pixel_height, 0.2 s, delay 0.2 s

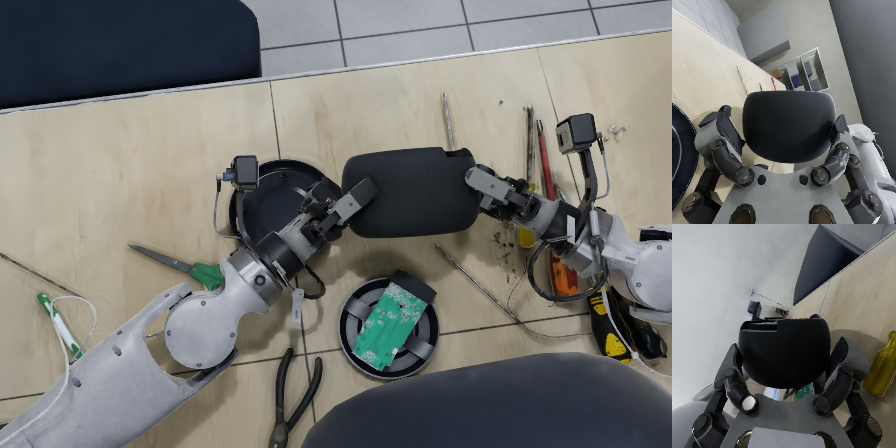R 148 720 301, -87 -5 48, 13 93 33, 118. L 28 721 288, 73 -4 68, 22 -93 -29, 119. Camera 856, 0 95 32, 100 0 0

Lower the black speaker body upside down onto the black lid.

R456184144470509501496 L369197143472485489495
